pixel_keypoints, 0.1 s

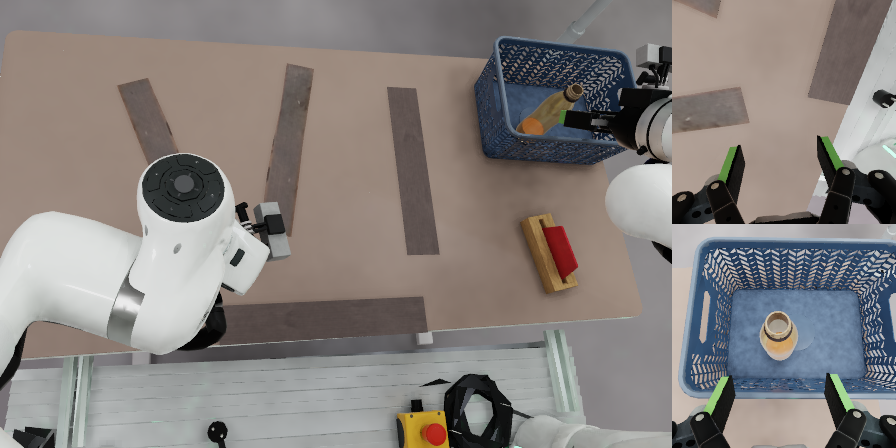R 445 -189 893, -20 -29 94, 98 1 21, 87. L -204 71 746, -20 31 93, 36 90 -22, 73. Camera 857, 20 -31 -93

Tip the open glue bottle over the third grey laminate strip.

R798354499720341498774346500 L339561475351639475343542483
